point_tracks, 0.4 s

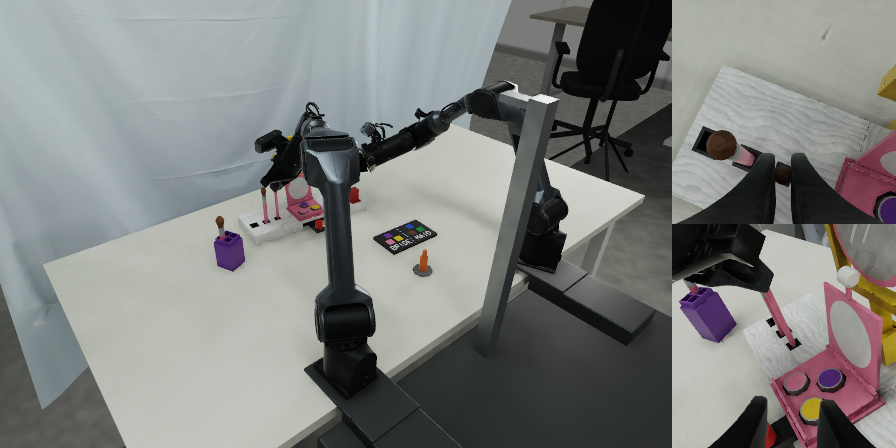R 17 -142 1283, -91 42 -1, -9 -18 98, 23. L -153 -100 1236, -44 51 74, 59 -46 67, 7. Camera 722, 0 -84 -54
0: (383.2, 151.3, 1.284)
1: (343.3, 171.0, 1.262)
2: (341.6, 169.8, 1.304)
10: (294.2, 156.5, 1.147)
11: (279.8, 183.0, 1.245)
12: (272.8, 187.2, 1.227)

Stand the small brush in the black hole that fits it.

0: (383.2, 151.3, 1.283)
1: (343.3, 171.1, 1.262)
2: (341.6, 169.8, 1.304)
10: (294.0, 157.8, 1.150)
11: (279.0, 185.0, 1.245)
12: (273.7, 188.2, 1.231)
